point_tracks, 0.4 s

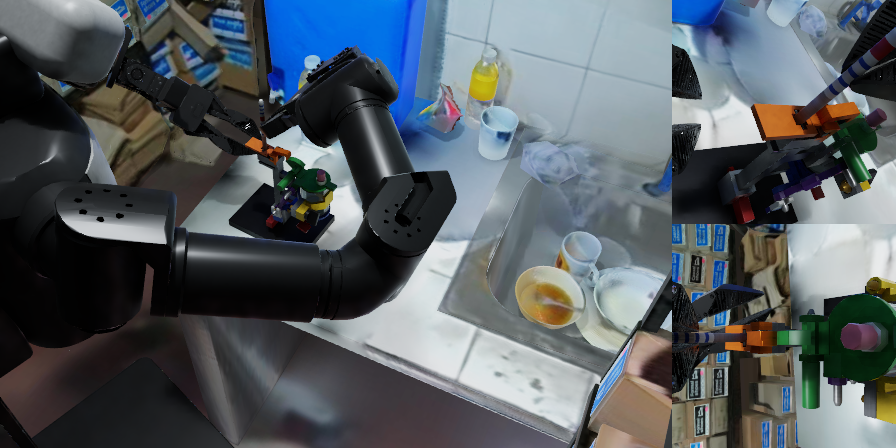R -119 -167 1235, -61 17 77, -52 65 -56, 7. L -152 -149 1358, 81 45 38, -47 88 -4, 17. Camera 1068, 0 -65 -76
0: (307.2, 106.0, 1.142)
1: (271.4, 122.4, 1.243)
2: (262.2, 131.6, 1.228)
10: (199.5, 113.0, 1.312)
11: (250.8, 153.9, 1.357)
12: (260.2, 136.6, 1.359)

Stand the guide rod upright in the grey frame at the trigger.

0: (308.1, 106.5, 1.143)
1: (271.2, 124.3, 1.241)
2: (264.4, 130.9, 1.230)
10: (199.6, 113.0, 1.312)
11: (250.8, 154.0, 1.357)
12: (260.2, 136.6, 1.359)
